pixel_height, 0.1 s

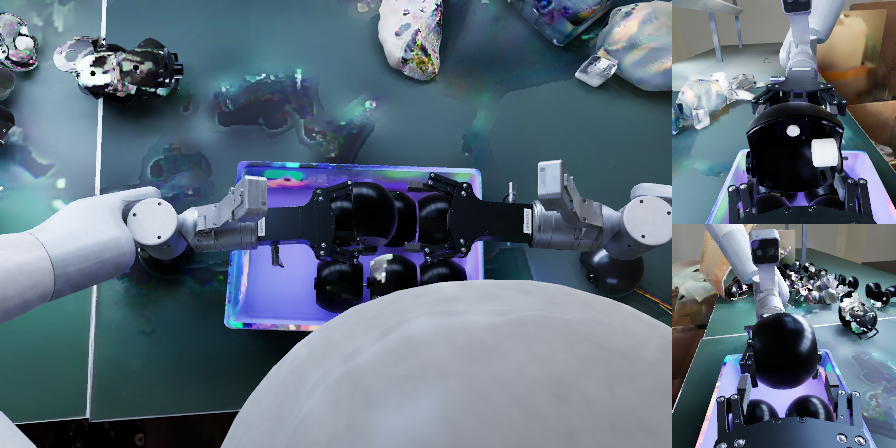R 101 698 205, -99 7 8, 8 -1 100, 70. L 35 730 208, 100 6 6, 6 0 -100, 68. Camera 899, 0 96 27, 100 0 0

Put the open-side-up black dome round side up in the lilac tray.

R404216202499500500501 L363223169500500500459
